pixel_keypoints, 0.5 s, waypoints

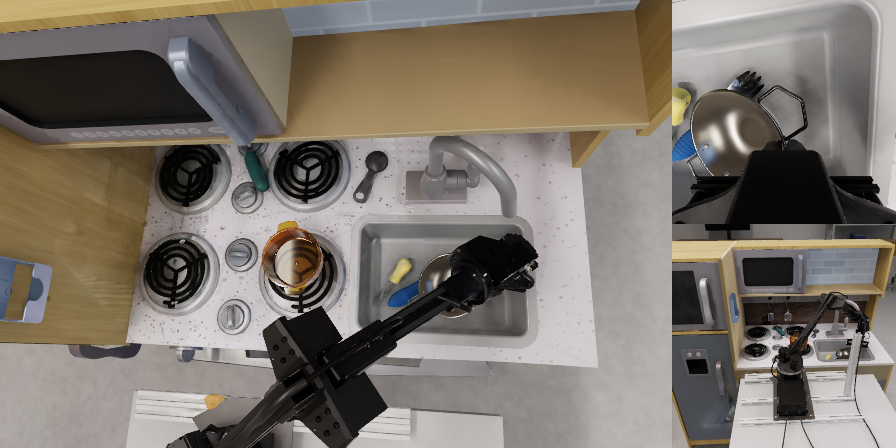R 207 89 674, 5 35 94, 98 17 -12, 4. Camera 767, -18 -26 -95

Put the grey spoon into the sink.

R667557508631586509658593506
